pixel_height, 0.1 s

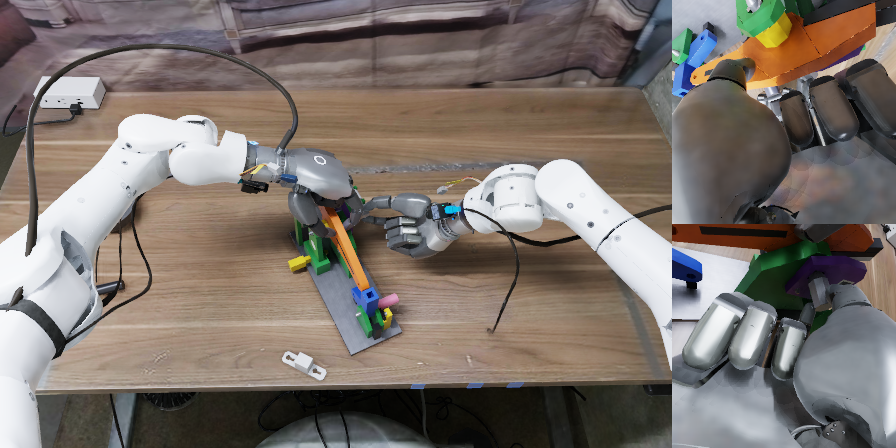R 54 766 555, -98 9 18, -8 -99 7, 16, tips -39 -149 234, -38 -176 234, -14 -141 137, 7 -140 130, 21 -146 122. L 5 744 501, 14 98 -13, 83 -4 56, 12, tips -55 159 216, -56 179 216, -25 149 131, -6 151 126, 10 156 118. Camera 877, 0 82 57, 100 0 0

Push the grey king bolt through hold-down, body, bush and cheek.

R364214110506500503484t500500500i500500500m500500500r500500500 L339231133500500500488t500500500i500500500
